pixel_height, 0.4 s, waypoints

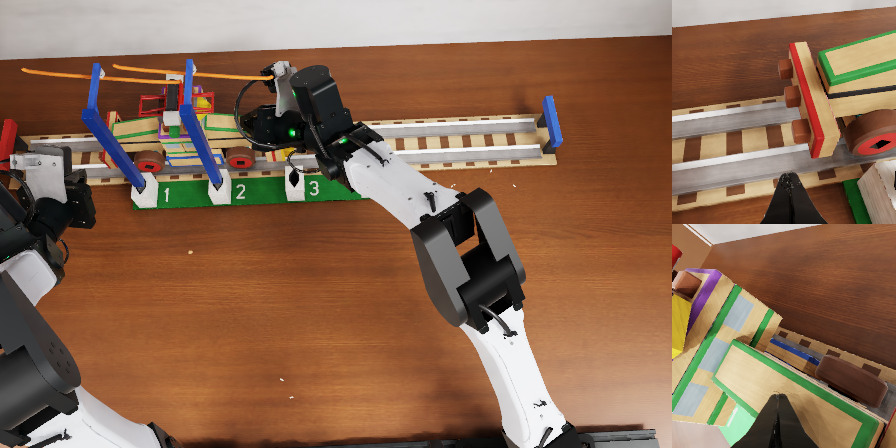R -150 788 499, -80 44 41, 60 63 50, 0. L -414 805 408, 9 48 87, 100 -1 -9, 0. Camera 899, 0 93 37, 100 0 0

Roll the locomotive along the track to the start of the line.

L101169098501528501500
